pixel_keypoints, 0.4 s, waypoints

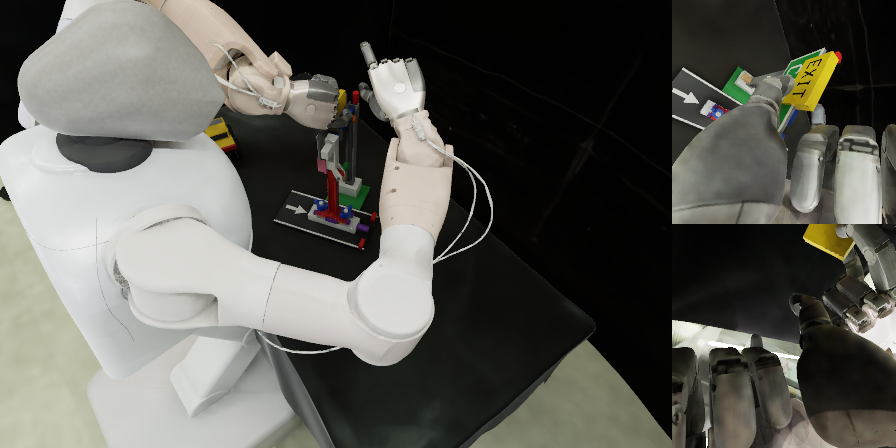R 63 -301 882, -24 -55 80, -3 83 56, 56, tips -53 -64 202, -49 -131 201, -22 -78 97, -3 -80 91, 16 -85 80. L -3 -254 992, 38 -32 87, 92 26 -31, 38, tips -46 74 197, -44 120 197, -25 78 97, -3 80 93, 15 86 83. Camera 950, -1 -61 -79

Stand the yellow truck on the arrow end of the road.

R552299500534237498531301502t500499500 L473321475510318476484310479t500500500i500500500m500500500
